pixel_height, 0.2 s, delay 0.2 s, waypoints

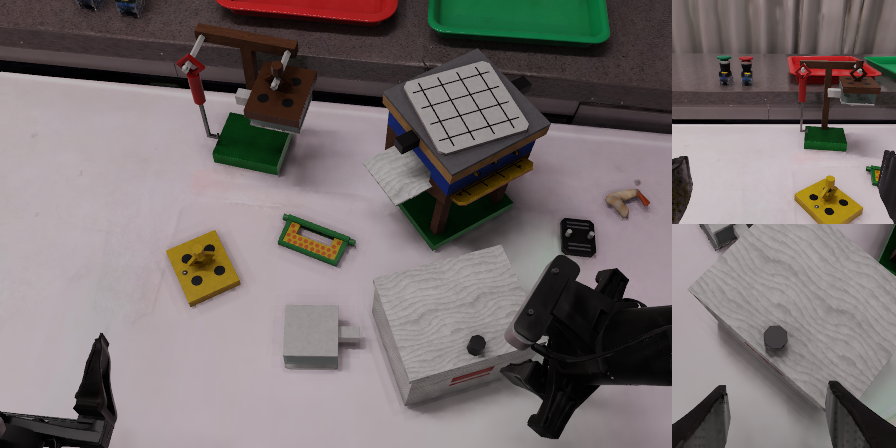R 177 599 220, -41 86 30, 53 -4 84, 51. L -256 550 207, 9 5 99, 100 1 -9, 100. Camera 752, 0 86 51, 100 0 0

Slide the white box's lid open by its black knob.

R488350139496492505499
